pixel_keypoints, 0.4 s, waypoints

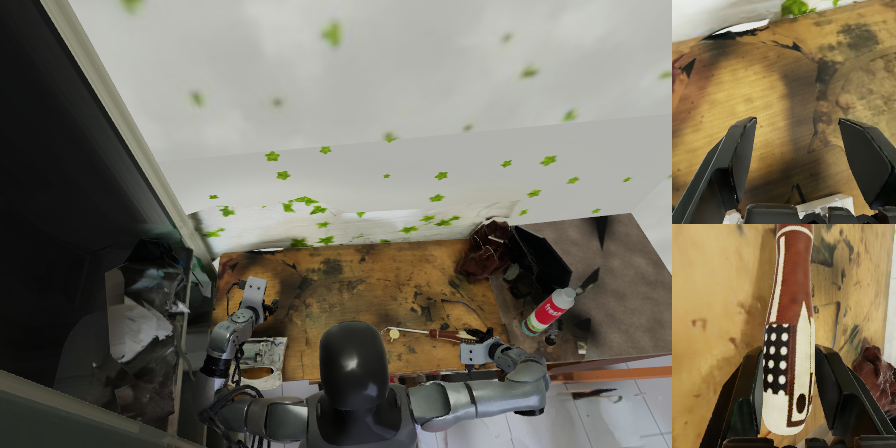R 364 311 1121, -36 -8 93, -2 -99 -10, 30. L -187 200 1087, 20 -21 96, 97 20 -15, 57. Camera 1145, -1 -56 -83

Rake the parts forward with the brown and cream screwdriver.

R666707489633688488632678491 L412640500443615500418606499
